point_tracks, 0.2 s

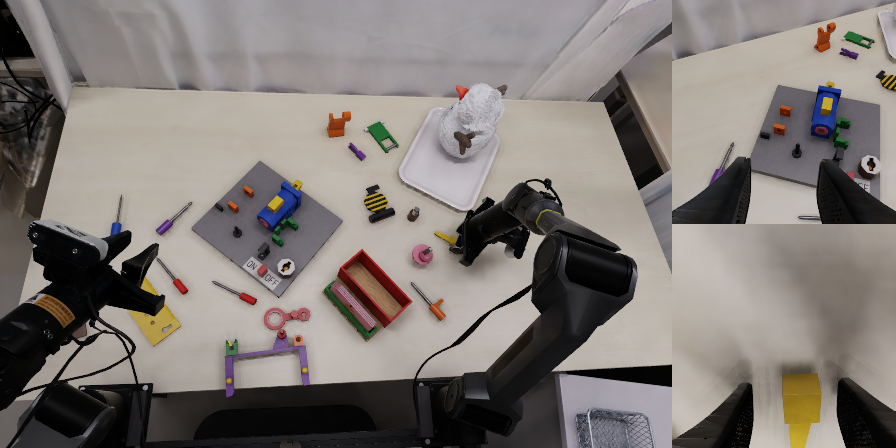R 279 37 941, -26 32 91, -45 80 -41, 44. L -269 31 565, 25 -48 84, 91 41 -4, 35. Camera 859, 11 -41 -91
0: (492.3, 223.6, 0.832)
1: (464.7, 229.2, 0.954)
2: (455.3, 252.4, 0.928)
10: (66.4, 303.6, 0.464)
11: (154.8, 255.2, 0.564)
12: (118.5, 238.7, 0.566)

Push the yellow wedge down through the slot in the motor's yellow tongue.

0: (490.4, 225.0, 0.833)
1: (463.3, 230.7, 0.956)
2: (454.3, 253.7, 0.930)
10: (66.4, 303.7, 0.464)
11: (154.9, 255.3, 0.564)
12: (118.4, 238.7, 0.566)
